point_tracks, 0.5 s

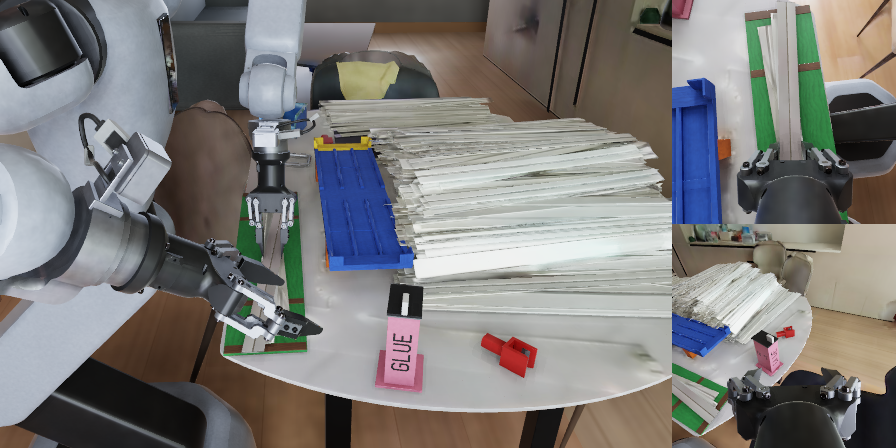R -39 83 611, 70 33 64, 48 44 -76, 90. L -119 53 1105, -1 97 24, -100 -2 1, 33. Camera 604, 1 -88 -48
0: (199.7, 273.2, 0.535)
1: (276.7, 277.7, 0.653)
2: (323.1, 336.2, 0.570)
10: (271.4, 189.1, 1.077)
11: (258.0, 252.4, 1.106)
12: (286.6, 252.9, 1.105)

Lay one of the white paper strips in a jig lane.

10: (271.7, 178.7, 1.067)
11: (260.4, 242.8, 1.096)
12: (284.5, 243.2, 1.095)
